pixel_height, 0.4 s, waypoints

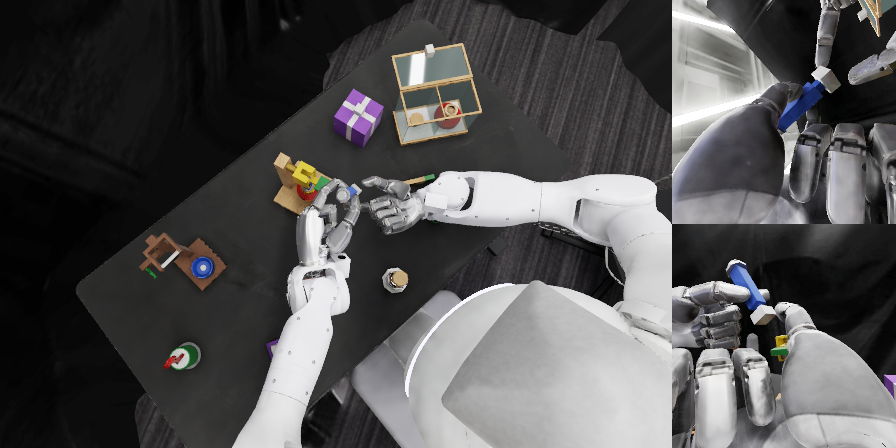R 49 791 219, -66 -75 6, 61 -48 63, 42, tips -48 -71 200, -47 -123 200, -22 -77 98, -3 -78 93, 16 -85 82. L 29 751 210, 68 3 73, -73 2 68, 15, tips -45 80 194, -46 103 193, -28 75 100, -8 77 94, 9 86 86. Camera 996, 0 98 19, 100 0 0

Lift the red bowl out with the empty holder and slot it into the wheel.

R355192217501500500480t505491497i505512497r500500500 L350193245500500500485t500500500r500500500
